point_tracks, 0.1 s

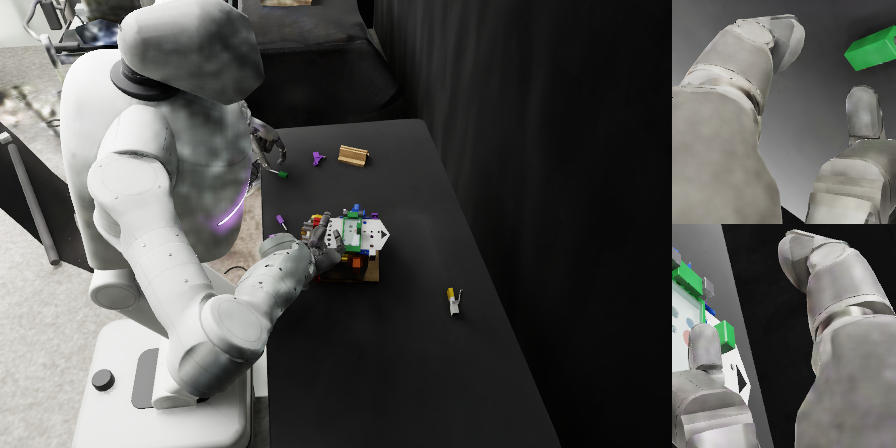R -17 2 1177, 8 -72 69, -30 -68 -67, 48, tips -51 -67 200, -48 -125 200, -24 -78 97, -5 -82 91, 16 -87 80. L -196 -185 1552, 19 91 36, 57 -40 72, 35, tips -47 73 197, -45 115 197, -25 77 99, -5 79 94, 14 83 85. Camera 1058, 0 -69 -73
0: (324.2, 264.2, 1.095)
1: (333.2, 234.5, 1.200)
2: (324.4, 215.1, 1.154)
3: (-0.051, -0.067, 0.200)
4: (-0.048, -0.125, 0.200)
5: (-0.024, -0.078, 0.097)
6: (-0.005, -0.082, 0.091)
7: (0.016, -0.087, 0.080)
10: (263.9, 126.9, 1.509)
11: (279.0, 161.9, 1.572)
12: (267.5, 167.5, 1.533)
13: (-0.047, 0.073, 0.197)
14: (-0.045, 0.115, 0.197)
15: (-0.025, 0.077, 0.099)
16: (-0.005, 0.079, 0.094)
17: (0.014, 0.083, 0.085)

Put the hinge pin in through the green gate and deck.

0: (324.2, 264.4, 1.095)
1: (333.2, 234.8, 1.201)
2: (324.3, 215.0, 1.154)
10: (264.6, 128.0, 1.509)
11: (280.6, 162.0, 1.576)
12: (268.6, 168.5, 1.536)
13: (-0.047, 0.074, 0.197)
